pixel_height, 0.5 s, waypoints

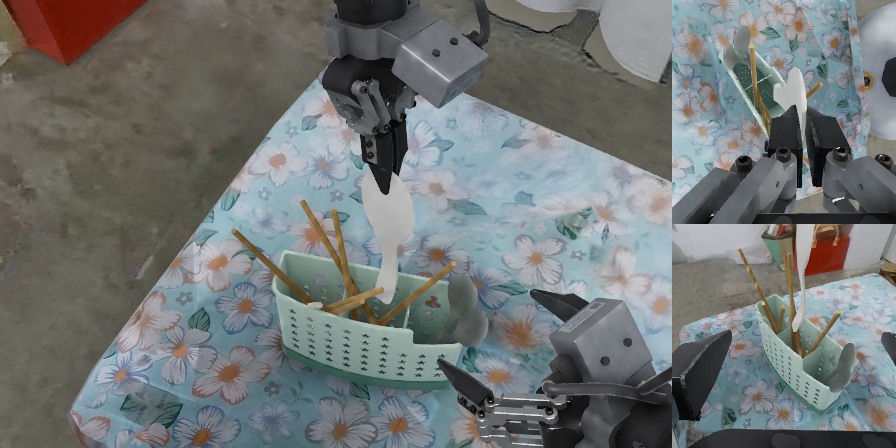R 115 575 293, -55 43 72, 80 0 61, 95. L 41 532 400, 11 94 -33, -65 -19 -73, 7. Camera 868, 0 83 56, 100 0 0

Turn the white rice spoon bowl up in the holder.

R488327293500500500501 L384249235505501504493
